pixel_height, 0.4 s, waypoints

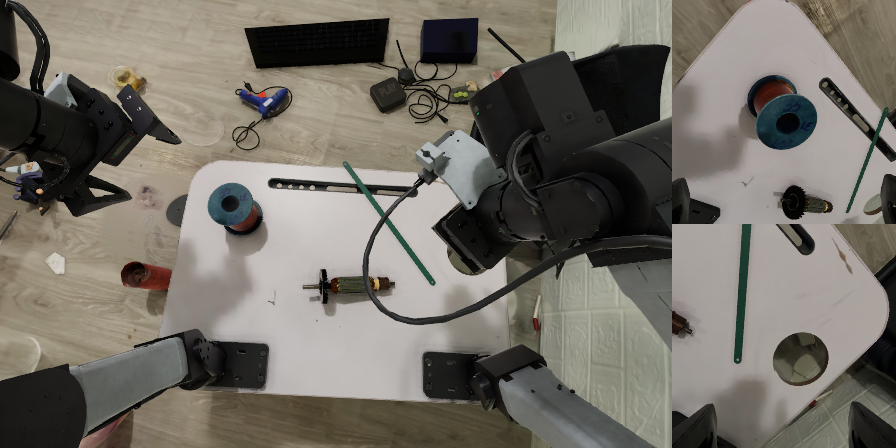R 158 412 117, -2 98 19, 75 -12 65, 65. L -254 391 188, 23 96 15, 71 -27 65, 98. Camera 871, -2 96 27, 100 2 0

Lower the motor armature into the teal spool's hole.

R409251408487452483499 L169183435473448463500
